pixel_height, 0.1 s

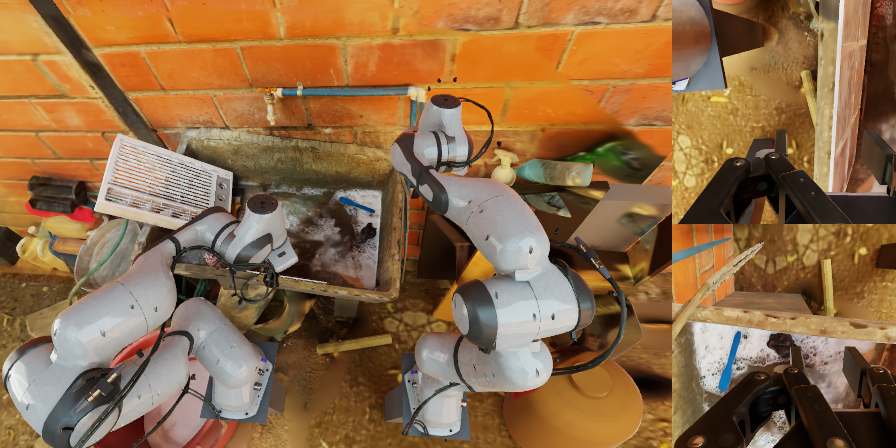R 265 901 659, 0 100 -1, -4 -1 -100, 38. L -152 1016 421, -1 100 -9, 18 8 98, 62. Camera 1240, 2 86 51, 100 -2 0

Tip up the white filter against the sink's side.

R415190339500500500501 L277276218503499500500
